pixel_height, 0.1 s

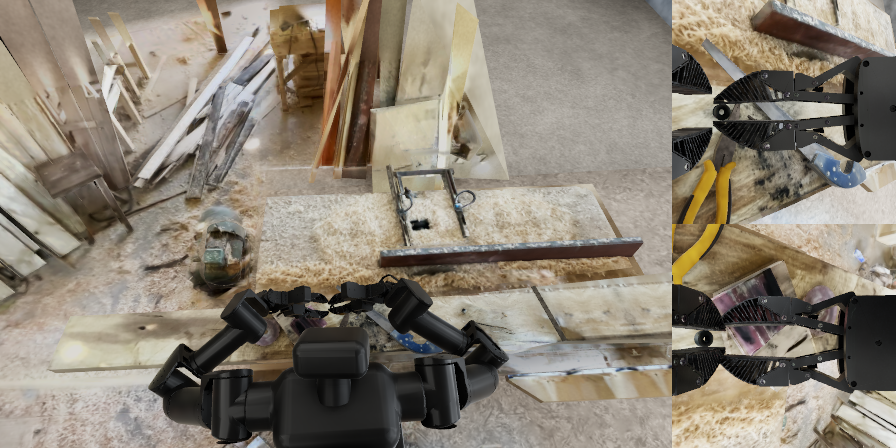R -42 1216 488, -72 69 8, -5 -17 98, 14. L -73 1225 489, 70 69 17, 6 18 -98, 29. Camera 1317, -2 83 56, 100 3 0

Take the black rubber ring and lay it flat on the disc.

R333306101500500500486 L326308087500500500499
